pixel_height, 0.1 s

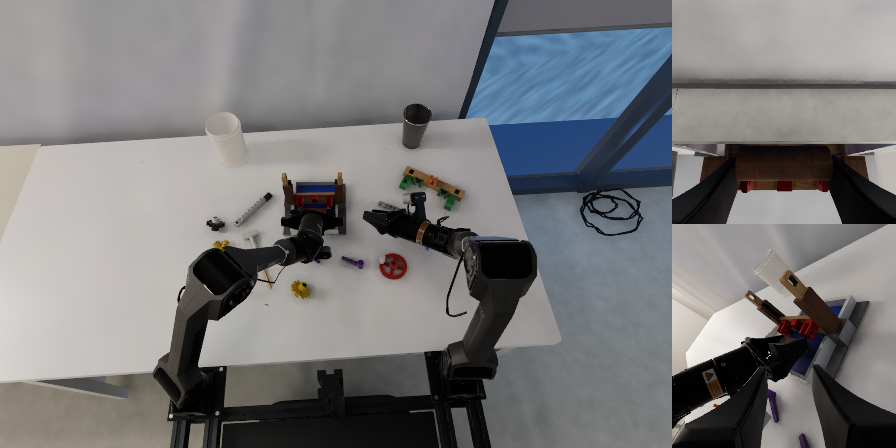R 71 846 499, -82 26 51, 53 68 51, 34. L -84 928 559, 1 62 79, -100 0 1, 69. Camera 979, -2 87 49, 100 3 0

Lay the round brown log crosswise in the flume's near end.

R372215133500500500499 L315212050504499500460
